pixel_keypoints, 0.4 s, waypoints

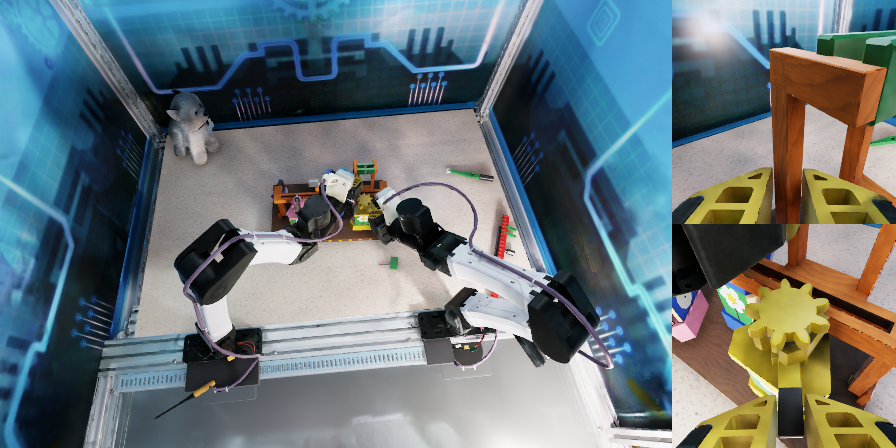R 105 -22 961, -52 -34 79, 79 -55 28, 11. L 46 -120 941, 52 -75 40, 85 45 -26, 12. Camera 982, -2 -47 -89

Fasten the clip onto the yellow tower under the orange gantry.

R569512500533495498546481502 L494482500521434502514428498
